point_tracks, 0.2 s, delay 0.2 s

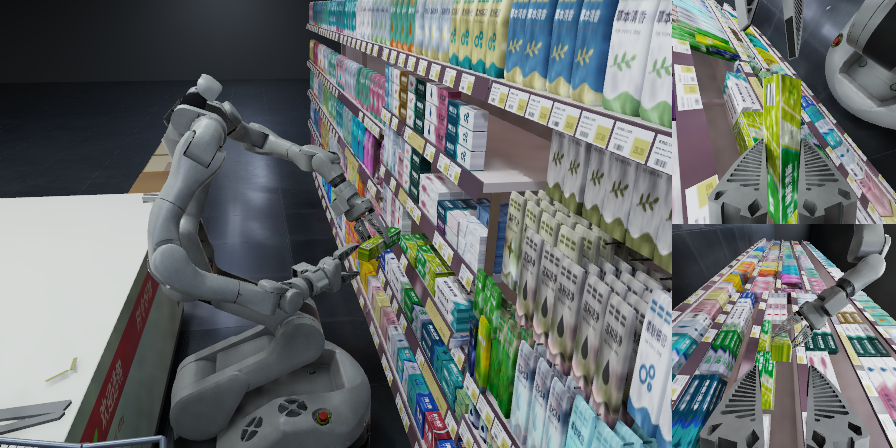R 61 111 1865, 61 -27 74, 0 -94 -34, 85. L 147 67 2009, 55 83 -9, -63 48 61, 59. Camera 1419, 0 -94 -34
0: (331.9, 272.3, 1.776)
1: (355.4, 274.9, 1.883)
2: (355.8, 244.1, 1.847)
10: (360.0, 214.3, 2.020)
11: (371.9, 249.2, 2.033)
12: (387.7, 238.4, 1.985)

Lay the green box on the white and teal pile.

0: (331.8, 272.2, 1.776)
1: (355.4, 274.9, 1.883)
2: (355.8, 244.0, 1.847)
10: (363.8, 215.8, 1.991)
11: (376.2, 251.0, 2.000)
12: (390.3, 241.2, 1.952)
